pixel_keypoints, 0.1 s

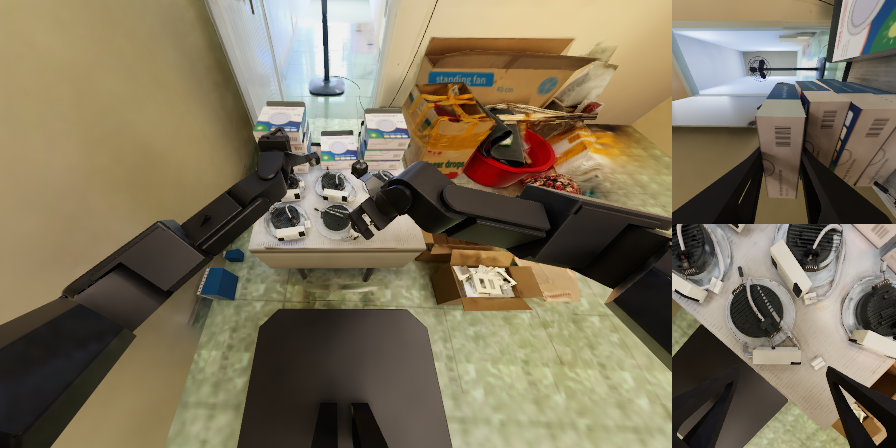R 83 -20 463, -25 25 94, 74 -58 35, 99. L -147 -238 514, -1 -86 51, 0 51 86, 37. Base. Camera 463, 0 -51 -86

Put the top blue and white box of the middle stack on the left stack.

R559463500516511501549471500 L440417500449382493444357507 B500500500
